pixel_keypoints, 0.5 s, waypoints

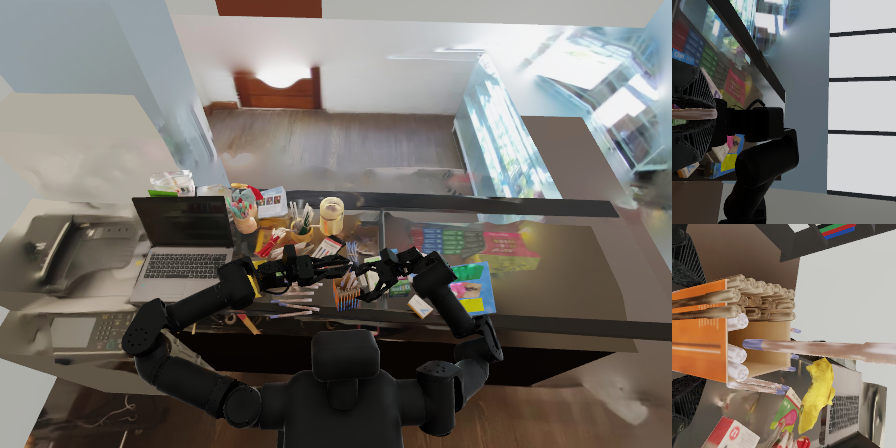R 55 230 1208, -84 46 30, -22 -79 57, 72. L 37 127 1079, 96 -11 26, 25 79 -57, 10. Camera 1206, 2 -57 -82

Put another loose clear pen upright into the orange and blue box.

R545576500519613502512582497 L476576525512572527510564522
